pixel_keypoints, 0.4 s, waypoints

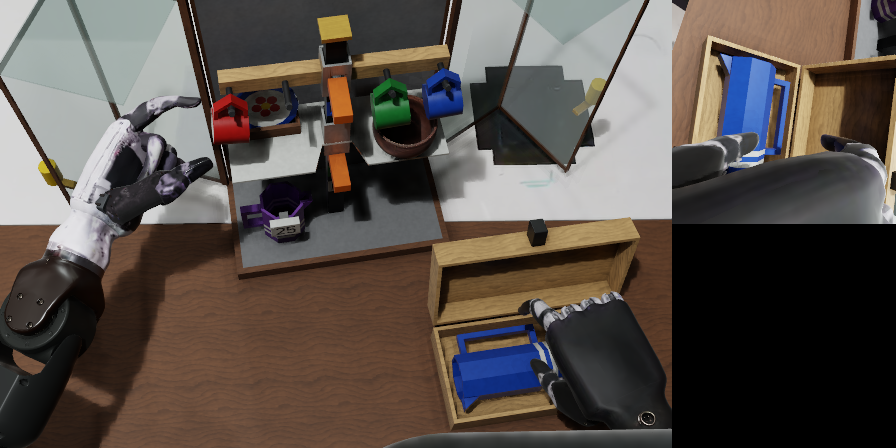R 191 115 801, -47 4 88, -26 -96 -9, 48, tips -26 85 165, -28 153 171, -36 102 114, -47 103 106, -63 105 95. L -128 -79 753, 92 -31 -24, -21 -91 35, 54, tips 15 98 155, 12 171 153, 27 113 100, 43 111 100, 65 111 101. Camera 858, 0 -46 -89

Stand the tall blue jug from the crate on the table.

R730743498701768511674664520t500501500i500500500 L251434500355316501368428499i500500500m500500500
